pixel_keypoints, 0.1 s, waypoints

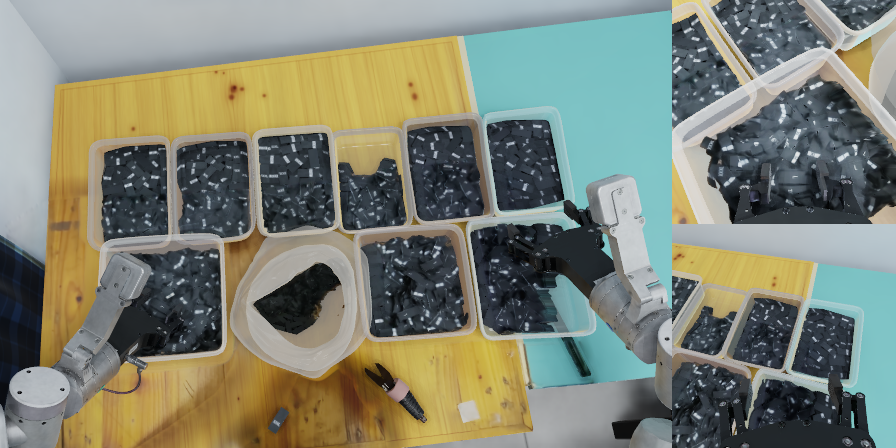R 256 0 879, -31 -53 79, 92 -37 11, 71. L -244 113 980, 29 -35 89, 90 42 -12, 44. Camera 1020, 0 -29 -96

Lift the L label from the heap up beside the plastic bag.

L277690508348640507305607508
